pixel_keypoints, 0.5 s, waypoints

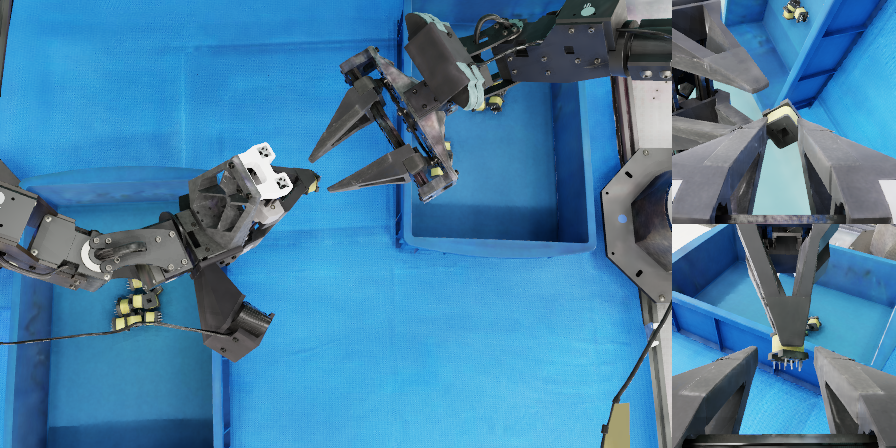R -7 -54 598, -84 53 10, -51 -85 14, 30. L -37 -37 600, 72 -32 61, -47 42 78, 14. Camera 802, 4 -21 -98

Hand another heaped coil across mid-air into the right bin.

R582330510492465512465396513 L356502500458450491466436509
